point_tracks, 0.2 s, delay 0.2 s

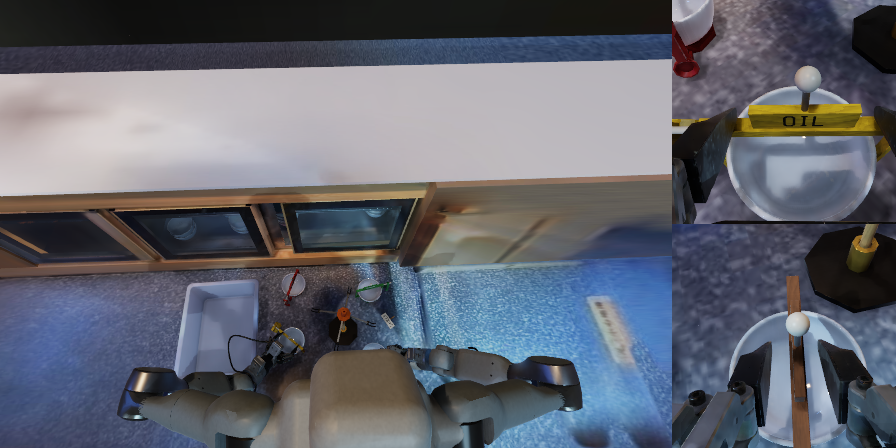R 166 539 1305, -70 22 68, 21 -85 49, 31. L -191 484 1340, 49 -29 82, 80 52 -29, 83. Camera 1508, 1 -50 -87
0: (401.0, 357.5, 1.223)
1: (375.6, 362.2, 1.293)
2: (377.4, 349.2, 1.317)
10: (272.0, 357.2, 1.241)
11: (300.0, 346.9, 1.325)
12: (281.4, 331.5, 1.354)

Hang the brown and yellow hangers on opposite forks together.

0: (401.0, 357.5, 1.224)
1: (376.2, 358.2, 1.300)
2: (376.9, 353.1, 1.310)
10: (272.0, 357.2, 1.240)
11: (295.3, 343.0, 1.332)
12: (286.0, 335.3, 1.347)
